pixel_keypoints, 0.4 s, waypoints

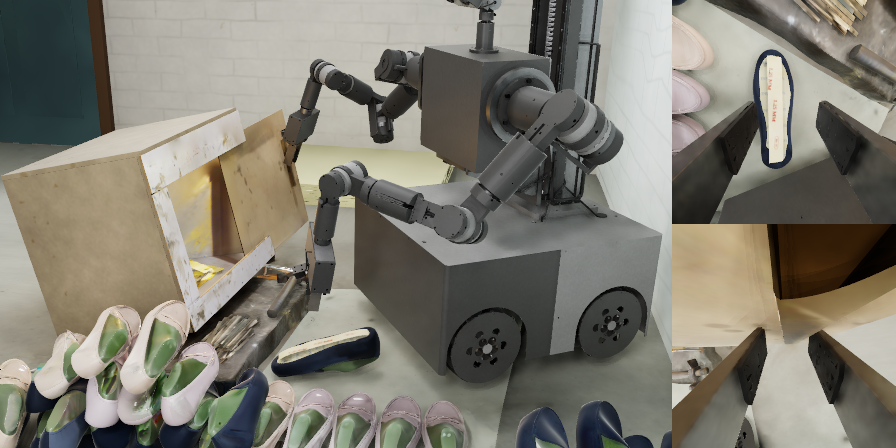R -141 -202 2432, -30 86 42, 32 -32 89, 34. L -54 170 1791, -15 83 53, -11 -55 83, 49. Camera 909, 0 -94 -34

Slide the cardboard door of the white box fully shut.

R463353491450409493454403489 L484548500475596502479628499
